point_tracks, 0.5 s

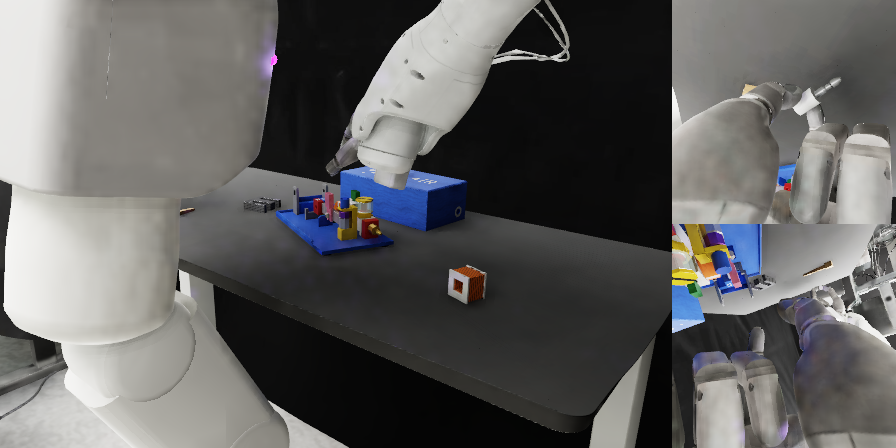R 4 -99 961, -43 58 70, -41 56 -72, 28, tips -42 -81 195, -39 -115 195, -19 -80 97, 0 -82 92, 20 -87 81. L -379 -78 1246, 3 97 24, 88 -13 45, 11, tips -39 90 191, -38 109 193, -17 78 100, 1 80 93, 21 82 84. Camera 347, 0 -95 -30
0: (371.7, 116.0, 0.877)
1: (344.0, 159.1, 0.978)
2: (332.5, 172.7, 0.944)
3: (-0.042, -0.081, 0.195)
4: (-0.039, -0.115, 0.195)
5: (-0.019, -0.080, 0.097)
6: (0.000, -0.082, 0.092)
7: (0.020, -0.087, 0.081)
10: (159.5, 134.1, 1.217)
11: (172.1, 188.0, 1.253)
12: (157.7, 189.5, 1.239)
13: (-0.039, 0.090, 0.191)
14: (-0.038, 0.109, 0.193)
15: (-0.017, 0.078, 0.100)
16: (0.001, 0.080, 0.093)
17: (0.021, 0.082, 0.084)

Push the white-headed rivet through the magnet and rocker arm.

0: (371.8, 115.9, 0.877)
1: (344.2, 158.9, 0.979)
2: (332.4, 172.8, 0.943)
4: (-0.038, -0.114, 0.195)
5: (-0.019, -0.080, 0.096)
7: (0.020, -0.088, 0.081)
10: (183.1, 126.0, 1.209)
11: (186.6, 179.5, 1.255)
12: (177.2, 179.2, 1.249)
